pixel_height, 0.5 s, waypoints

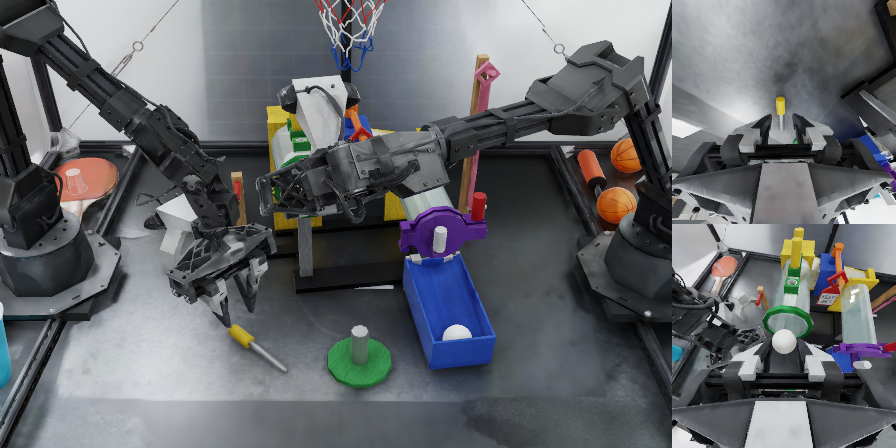R -36 507 758, -22 64 73, 96 1 28, 38. L -140 678 722, 15 98 -13, 69 -1 73, 36. Camera 729, 0 59 81, 100 0 0

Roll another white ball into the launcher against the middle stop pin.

R307184223500502501493 L237329021501498502501
